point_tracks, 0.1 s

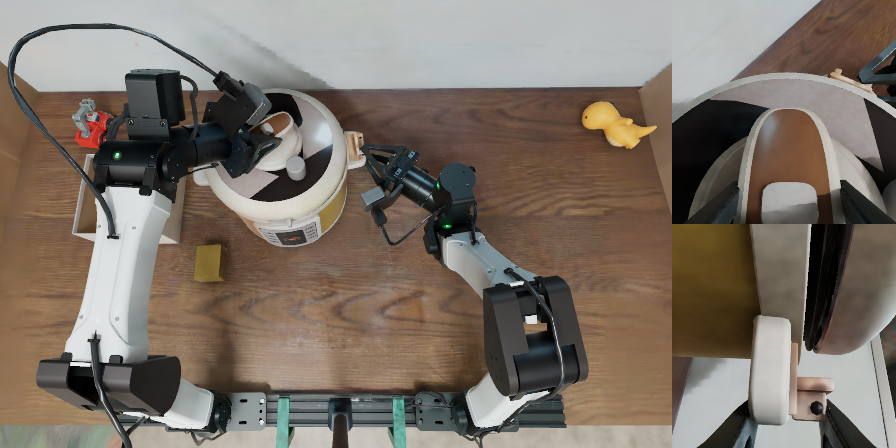R 60 -135 717, -79 -57 22, -4 -31 -95, 30. L -113 -150 620, 66 -31 69, 60 76 -24, 43. Camera 858, -1 -27 -96
0: (420.1, 187.7, 0.691)
1: (366.8, 159.6, 0.741)
2: (367.9, 146.7, 0.693)
10: (201.7, 144.8, 0.537)
11: (278.1, 146.7, 0.612)
12: (257.0, 119.9, 0.627)

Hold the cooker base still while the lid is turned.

0: (419.2, 185.1, 0.689)
1: (366.1, 153.3, 0.725)
2: (366.6, 148.1, 0.706)
10: (206.7, 148.4, 0.552)
11: (272.4, 140.4, 0.634)
12: (265.5, 132.4, 0.639)
